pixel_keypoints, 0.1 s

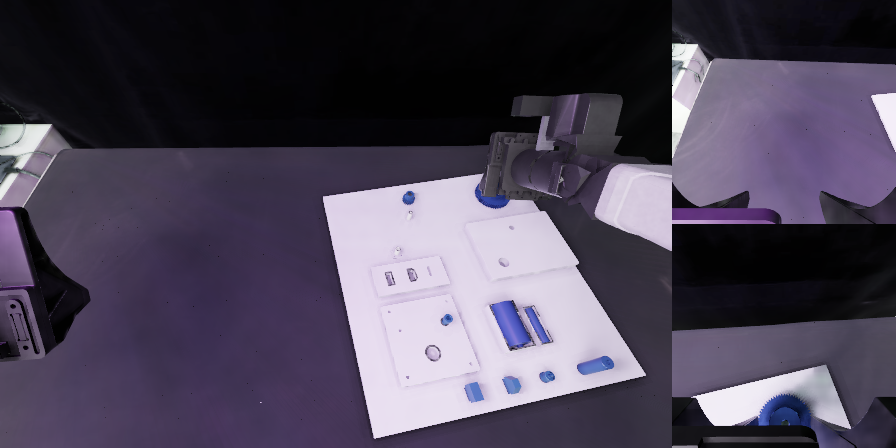R 292 -66 592, 2 -27 96, 100 4 -1, 54. L -262 69 282, -9 -24 97, 100 -6 8, 73. Camera 491, 1 -55 -84

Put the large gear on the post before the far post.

R699456499642435497680437498 L086787500258613501142626499
